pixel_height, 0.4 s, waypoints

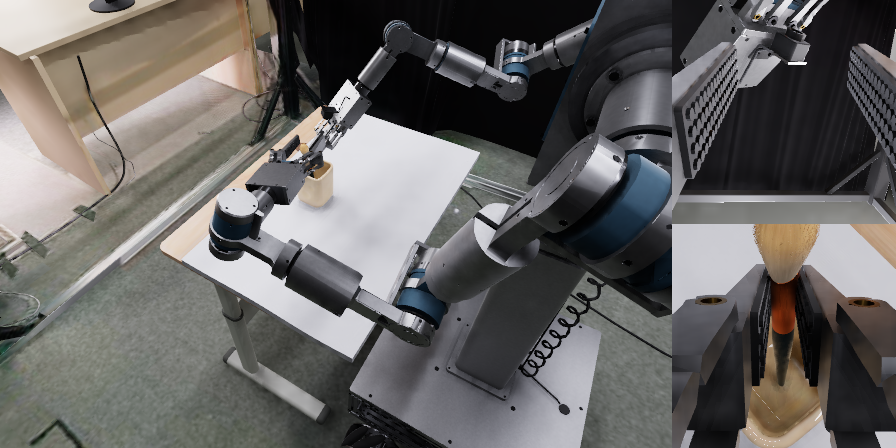R -71 691 868, -60 77 -21, -34 0 94, 11. L -58 563 766, 31 15 94, -94 16 29, 51. Camera 856, 0 73 68, 100 0 0

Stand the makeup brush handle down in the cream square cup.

R308159164500500500519 L309142293500500500501
